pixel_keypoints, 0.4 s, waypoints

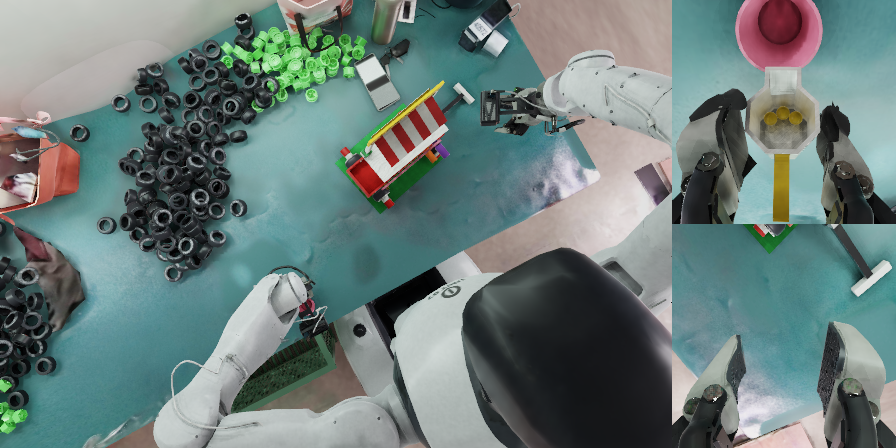R 381 -246 1017, -34 3 94, 2 -100 4, 50. L -109 190 1192, 5 14 99, -88 47 -2, 43. Camera 1265, 0 -4 -100

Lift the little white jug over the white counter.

R701321500662368500662320500 L463627496459610497467605496
